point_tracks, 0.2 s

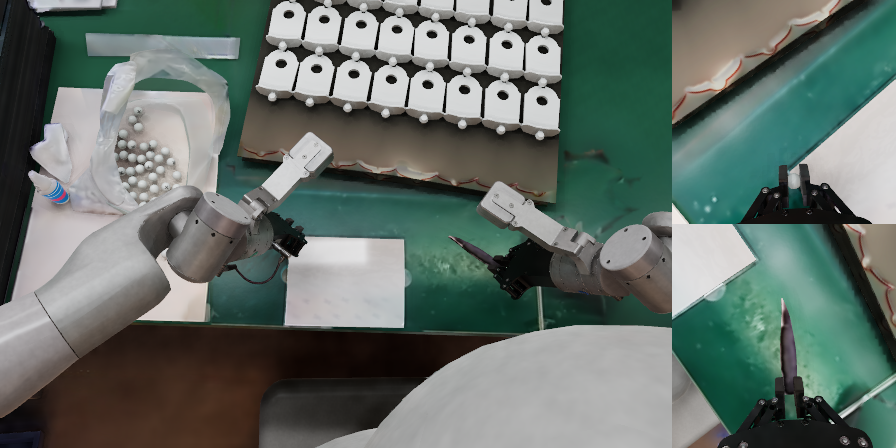R 234 59 878, -36 4 93, 55 -79 25, 9. L -65 6 903, 28 -4 96, 77 60 -20, 11. Camera 905, 0 -31 -95
0: (559.1, 267.8, 0.766)
1: (495.2, 273.9, 0.874)
2: (505.0, 257.6, 0.882)
10: (258.5, 232.9, 0.788)
11: (299.3, 234.7, 0.900)
12: (283.4, 222.0, 0.906)

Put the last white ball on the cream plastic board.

0: (531.7, 271.0, 0.766)
1: (471.3, 274.2, 0.875)
2: (477.9, 262.6, 0.880)
10: (233.2, 233.1, 0.785)
11: (273.2, 234.1, 0.899)
12: (262.9, 225.8, 0.903)
